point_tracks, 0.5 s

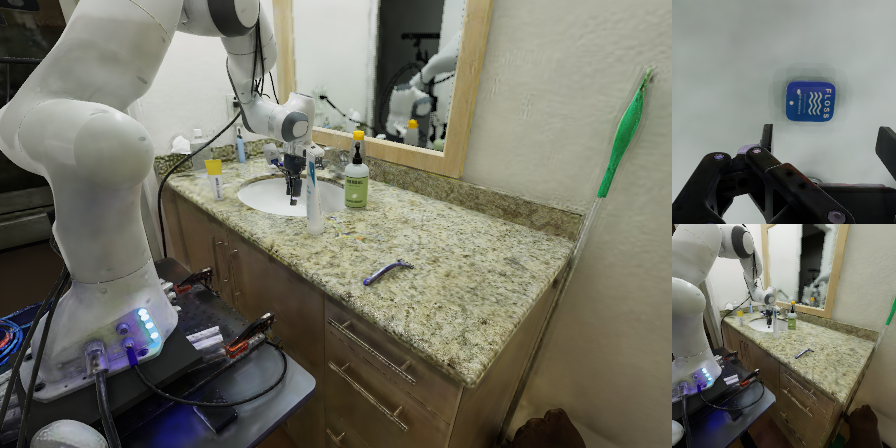R -156 -87 1140, -16 86 49, -28 -52 81, 77. Camera 382, 1 -90 -44
0: (294.6, 166.5, 1.081)
1: (293.6, 205.6, 1.101)
2: (288.7, 192.9, 1.179)

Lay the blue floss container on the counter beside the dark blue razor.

0: (293.3, 184.7, 1.112)
1: (292.1, 222.5, 1.131)
2: (287.8, 208.9, 1.210)
